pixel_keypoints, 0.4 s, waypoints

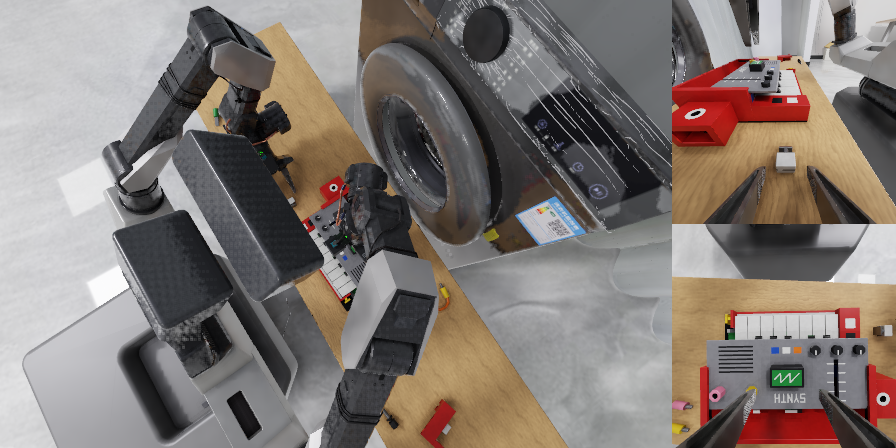R 44 34 725, -1 23 97, -56 -81 19, 55. L -130 -79 846, 44 77 47, -83 55 -12, 33. Camera 1167, 0 -23 -97

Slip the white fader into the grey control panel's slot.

R524505500530546499509501501 L429405511443472510463453511
